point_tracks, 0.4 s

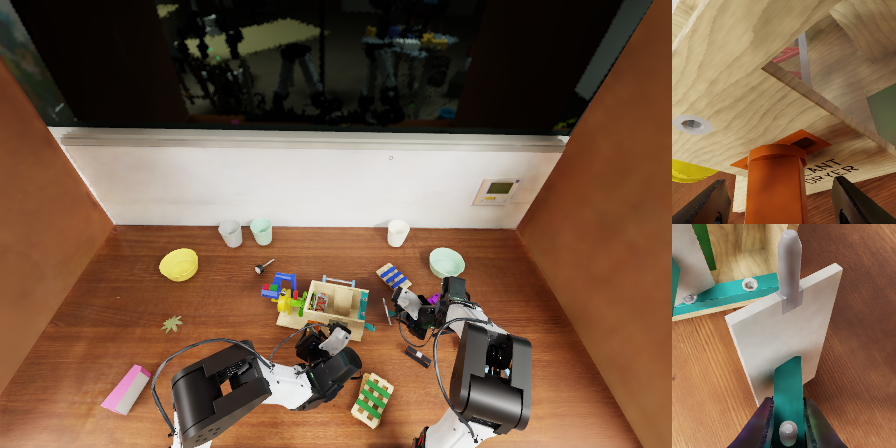R 178 267 877, -60 21 77, 46 -70 55, 12. L -62 299 844, -19 -41 89, 67 60 43, 48. Camera 886, 3 -69 -73
0: (432.5, 317.1, 0.784)
1: (395.4, 320.6, 0.868)
2: (399.2, 311.1, 0.885)
10: (320.1, 366.6, 0.737)
11: (322.3, 336.3, 0.859)
12: (305.2, 325.3, 0.830)

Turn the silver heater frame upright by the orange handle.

0: (428.2, 320.2, 0.793)
1: (391.8, 323.0, 0.876)
2: (394.1, 317.0, 0.887)
10: (320.2, 366.5, 0.737)
11: (322.3, 336.2, 0.859)
12: (305.2, 325.2, 0.830)
